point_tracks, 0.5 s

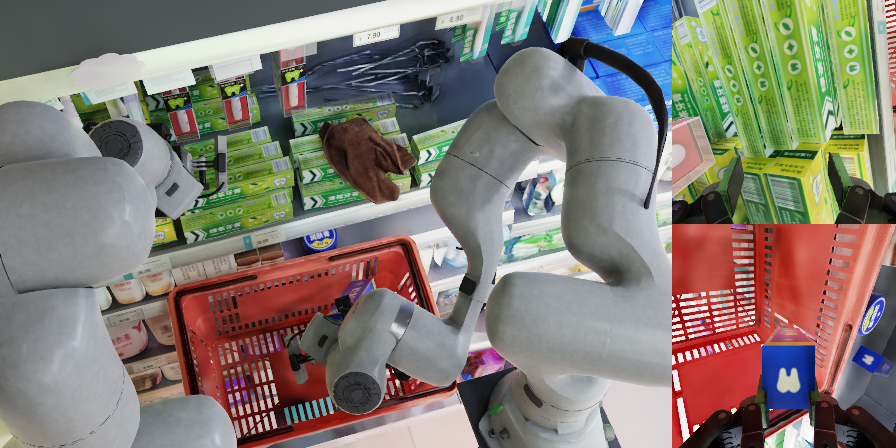R 31 171 1507, 0 -19 98, -30 -94 -18, 35. L -268 -77 1349, 0 4 100, 7 100 -4, 77. Camera 1250, 0 -49 -87
0: (354.6, 340.9, 1.389)
1: (357.7, 332.9, 1.512)
2: (348.6, 305.0, 1.502)
10: (153.4, 168.1, 1.229)
11: (171.6, 206.3, 1.347)
12: (167.9, 146.4, 1.351)

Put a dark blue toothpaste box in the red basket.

0: (358.8, 332.3, 1.435)
1: (359.7, 326.4, 1.556)
2: (355.9, 316.3, 1.555)
10: (153.3, 168.1, 1.230)
11: (171.6, 206.4, 1.347)
12: (168.0, 146.3, 1.352)
